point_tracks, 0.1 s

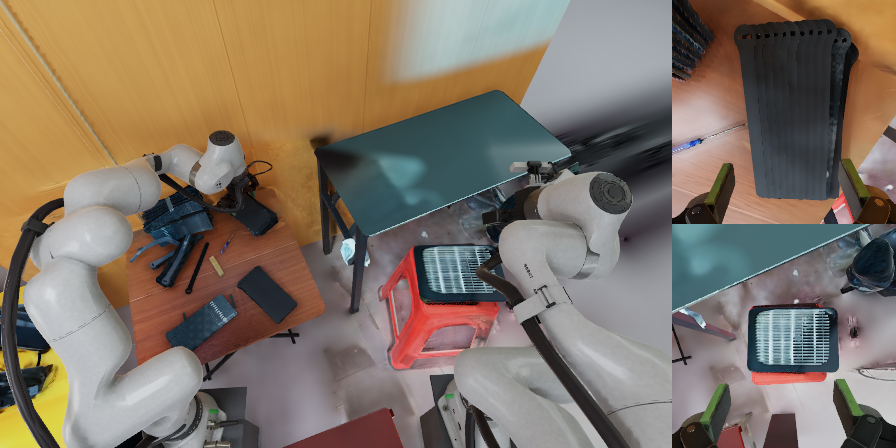R 415 -8 913, -4 12 99, 100 -3 4, 91. L -328 -68 1314, -5 50 87, 61 -67 42, 91. Camera 1140, -1 -57 -82
0: (531.6, 213.8, 0.793)
1: (482.3, 221.6, 0.910)
2: (526.3, 220.1, 0.915)
10: (237.3, 184.9, 1.210)
11: (254.5, 194.9, 1.337)
12: (232.1, 215.1, 1.291)

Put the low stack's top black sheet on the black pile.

10: (238.6, 187.8, 1.227)
11: (256.7, 198.1, 1.353)
12: (234.4, 218.0, 1.307)
